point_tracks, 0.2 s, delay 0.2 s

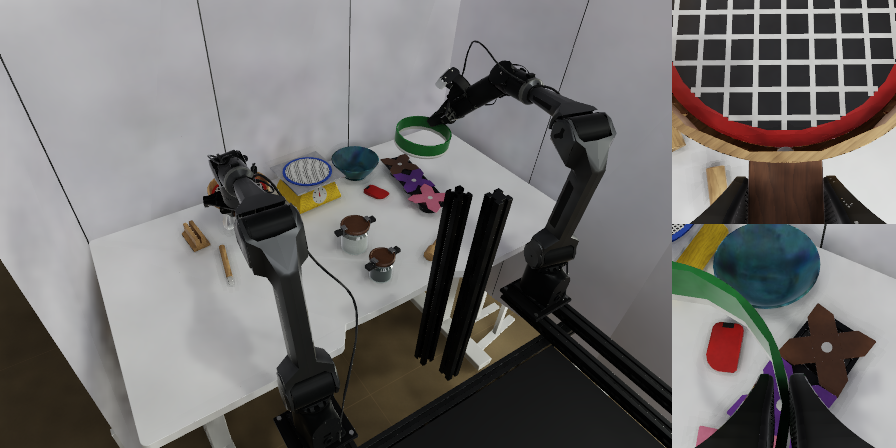R 256 -273 1243, -62 28 73, 51 -57 65, 6. L -230 -33 1130, -9 36 93, 98 -12 14, 30. Camera 848, 0 -75 -66
0: (471.3, 98.3, 1.155)
1: (431.6, 122.2, 1.235)
2: (435.2, 118.0, 1.251)
10: (234.3, 188.6, 1.019)
11: (250.3, 209.1, 1.134)
12: (229.2, 211.4, 1.127)

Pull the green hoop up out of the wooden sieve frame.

0: (480.2, 101.4, 1.154)
1: (440.9, 124.6, 1.238)
2: (443.9, 121.4, 1.250)
10: (234.5, 188.6, 1.019)
11: (244.2, 209.8, 1.132)
12: (235.7, 210.7, 1.129)
